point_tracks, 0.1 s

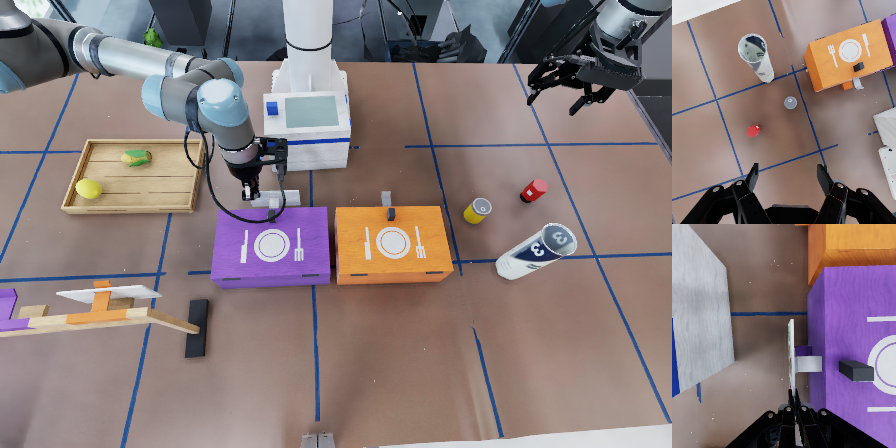R -207 -79 802, -5 43 90, 7 90 -43, 4. L 463 -252 675, -5 43 90, -96 -28 9, 87. Camera 793, 5 -43 -90
0: (245.7, 165.3, 0.694)
1: (255.9, 189.4, 0.807)
2: (255.5, 197.3, 0.797)
10: (592.7, 57.9, 0.567)
11: (524.2, 102.1, 0.680)
12: (574.3, 114.5, 0.670)

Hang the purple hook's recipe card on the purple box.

0: (246.1, 166.9, 0.695)
1: (256.2, 191.4, 0.807)
2: (255.9, 198.0, 0.799)
10: (592.9, 58.0, 0.567)
11: (524.2, 102.2, 0.680)
12: (574.4, 114.5, 0.670)
